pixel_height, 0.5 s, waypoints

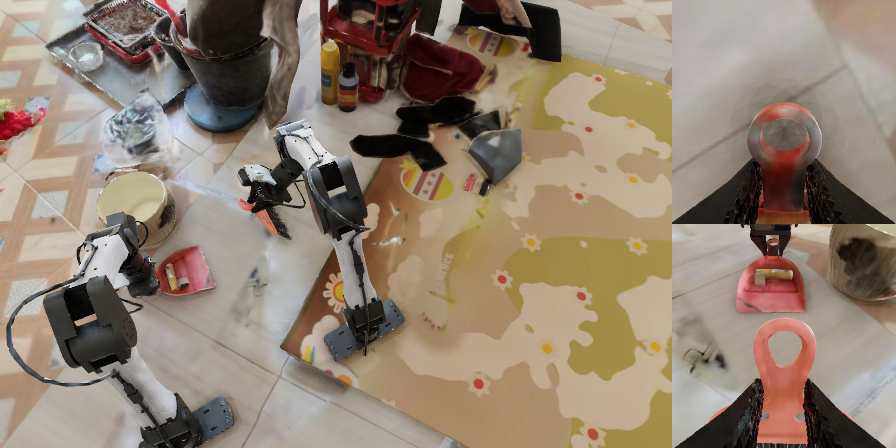R -211 893 543, -71 58 -40, -47 4 88, 29. L -481 1002 361, -10 99 -7, -48 1 88, 31. Camera 1027, 0 88 48, 100 0 0

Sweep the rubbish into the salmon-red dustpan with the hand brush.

R226217143497499514471 L149288026498499501469
